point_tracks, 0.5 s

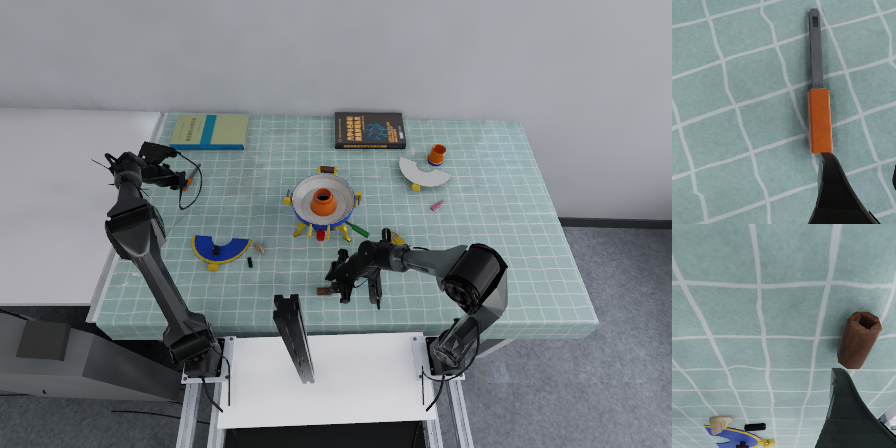R -14 164 970, -51 46 72, 3 85 -52, 30. L -502 -135 1128, 14 7 99, 95 27 -15, 34. Camera 968, 2 -52 -85
0: (355.1, 267.8, 0.883)
1: (330.6, 275.7, 0.983)
2: (331.1, 293.0, 0.957)
10: (153.6, 173.5, 1.010)
11: (185.5, 183.7, 1.124)
12: (170.4, 179.5, 1.133)

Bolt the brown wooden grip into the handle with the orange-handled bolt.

0: (355.1, 267.9, 0.883)
1: (330.6, 275.7, 0.983)
2: (331.1, 293.2, 0.957)
10: (150.3, 174.9, 1.011)
11: (182.1, 184.6, 1.127)
12: (167.0, 180.4, 1.134)
